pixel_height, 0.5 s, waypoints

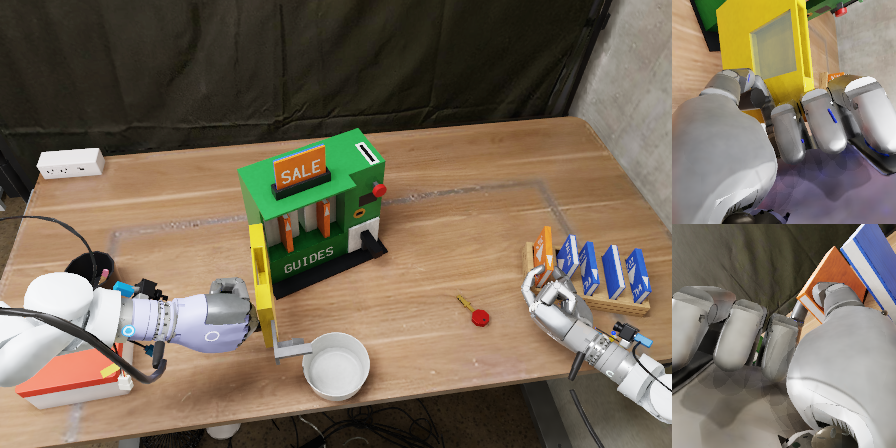R 401 789 539, 12 -29 95, 99 3 -11, 9, tips -57 -152 226, -55 -169 227, -30 -142 132, -9 -145 129, 10 -152 121. L -158 712 422, 13 48 87, 99 -1 -14, 0, tips -47 169 208, -49 176 211, -24 157 120, -4 160 116, 15 165 107. Camera 876, 0 77 64, 100 0 0

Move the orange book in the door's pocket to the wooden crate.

R548270086500500500491t500500500i500500500 L236305157498499501500t500500500i500500500l500500500
